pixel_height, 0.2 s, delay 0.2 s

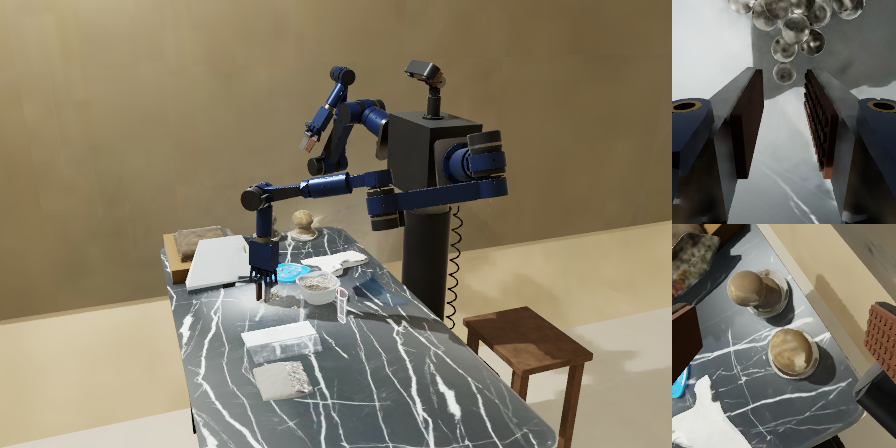R -125 522 2276, -52 83 -20, 21 35 91, 74. L -223 827 1621, -5 100 -5, 88 2 -47, 20. Camera 847, 0 34 94, 100 0 0

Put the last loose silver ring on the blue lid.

R304150325 L263297017500500501485
